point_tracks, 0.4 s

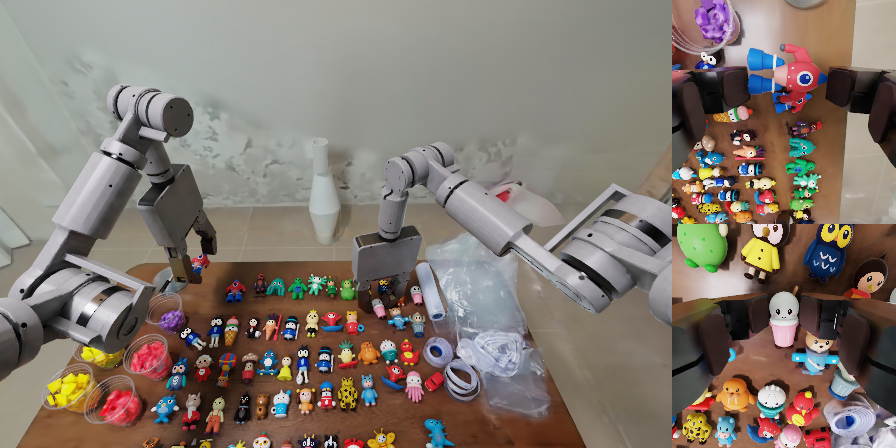R 118 233 911, 0 73 68, 97 -15 16, 33. L -360 115 864, 0 73 68, 14 -68 72, 66. Base. Camera 801, -1 -73 -68
0: (381.2, 279.8, 0.830)
1: (368.4, 307.6, 0.907)
2: (386.0, 304.0, 0.916)
10: (188.6, 235.2, 0.782)
11: (209.4, 254.8, 0.895)
12: (195.4, 279.4, 0.833)
base: (0.000, 0.000, 0.000)

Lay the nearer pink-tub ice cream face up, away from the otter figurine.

0: (381.9, 277.3, 0.818)
1: (369.2, 305.8, 0.895)
2: (386.8, 302.1, 0.904)
10: (188.6, 235.2, 0.782)
11: (208.9, 255.5, 0.893)
12: (195.9, 278.5, 0.835)
